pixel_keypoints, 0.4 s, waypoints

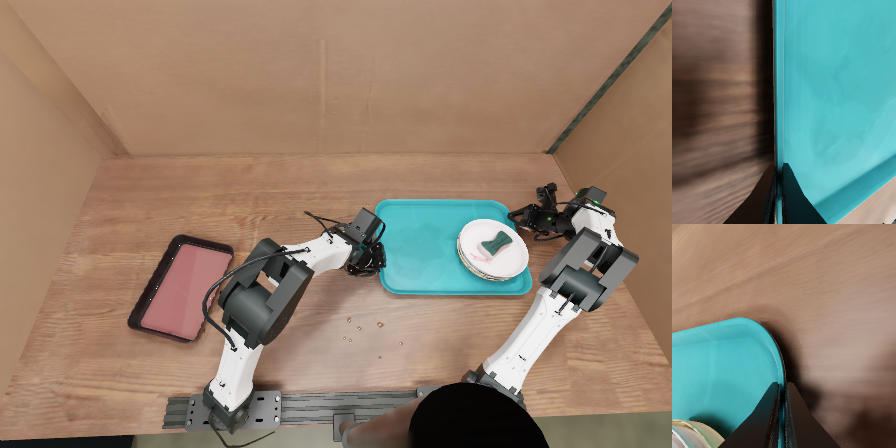R 529 -22 967, -43 -12 89, 84 29 45, 6. L 118 117 879, 52 34 79, 85 -28 -44, 5. Camera 847, 1 -50 -87

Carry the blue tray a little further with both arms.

R719499506676489507679492503 L528545508549557513544559509
